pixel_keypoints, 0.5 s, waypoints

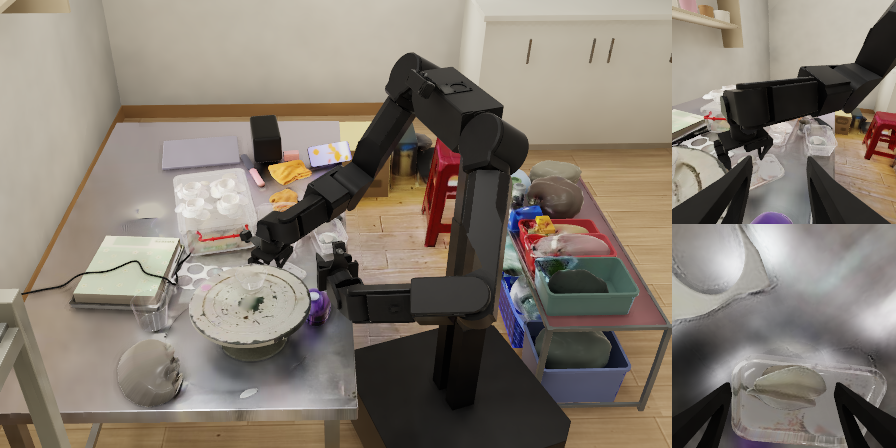R -186 138 2018, -7 80 59, 56 -46 69, 80. L -24 79 1776, -34 -55 76, 94 -19 28, 42. Camera 1278, 0 -83 -56

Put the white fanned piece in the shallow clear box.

R436524501425585502446561499 L507591500503542501478550499
